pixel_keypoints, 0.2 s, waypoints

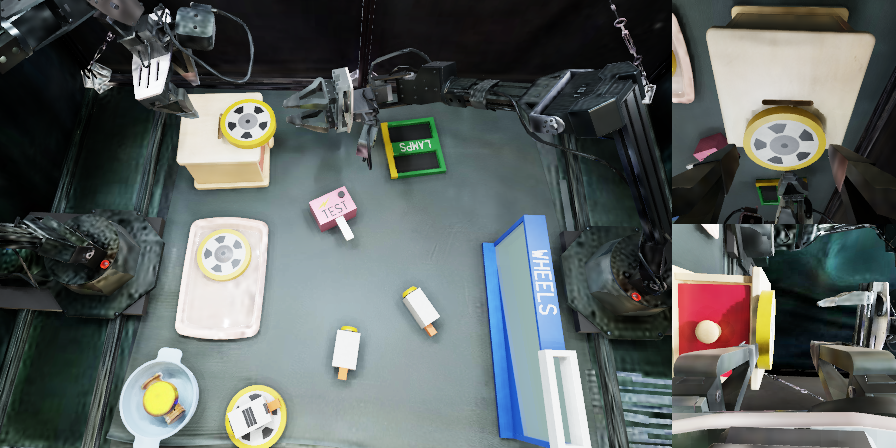R -80 -201 767, -97 24 -8, 0 -32 -95, 44. L -235 -210 702, 34 32 89, -7 -93 36, 61. Camera 784, -1 -36 -93

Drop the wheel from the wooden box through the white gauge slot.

R518324520457362522454328519 L305236502360284500357340502
